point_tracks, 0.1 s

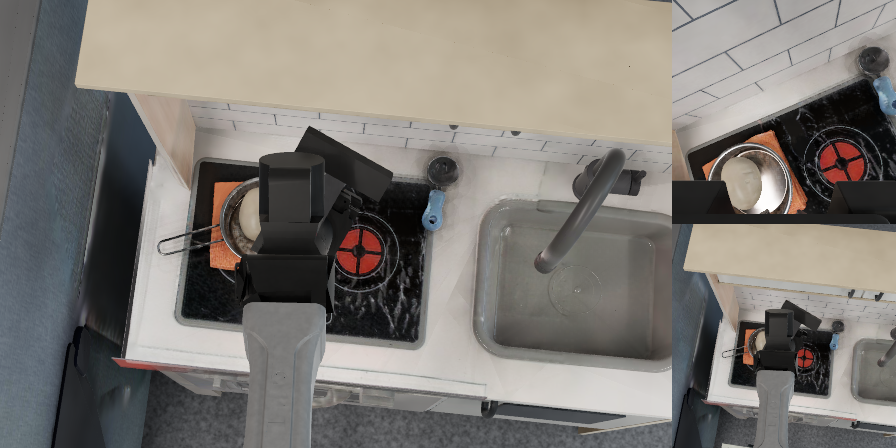R -43 19 1153, 11 -29 95, 87 49 5, 22. Camera 1217, 0 -22 -98
0: (277.4, 280.9, 1.039)
1: (277.7, 232.2, 1.152)
2: (312.6, 251.5, 1.154)

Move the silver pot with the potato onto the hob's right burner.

0: (275.6, 283.6, 1.045)
1: (276.6, 239.9, 1.160)
2: (310.8, 259.2, 1.161)
